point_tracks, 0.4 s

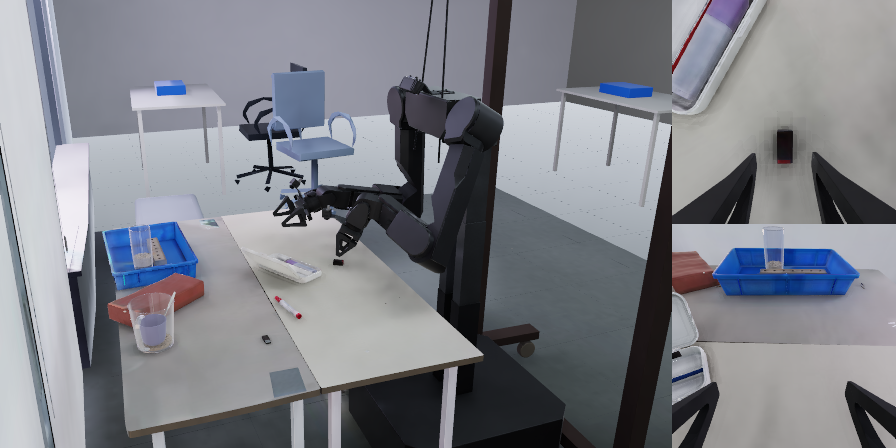R -182 -18 2093, -88 45 -18, -36 -34 87, 99. L 15 81 1956, -42 81 41, 21 -35 91, 43. Camera 797, 0 -94 -34
0: (312.9, 202.4, 2.115)
1: (285.9, 224.7, 2.041)
2: (275.7, 212.5, 2.144)
10: (357.7, 218.4, 1.907)
11: (342.8, 246.2, 1.985)
12: (338.7, 254.2, 1.928)

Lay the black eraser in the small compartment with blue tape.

0: (312.9, 202.4, 2.115)
1: (286.0, 224.7, 2.041)
2: (275.7, 212.5, 2.144)
10: (356.9, 224.7, 1.914)
11: (342.9, 252.4, 1.993)
12: (338.3, 260.5, 1.934)
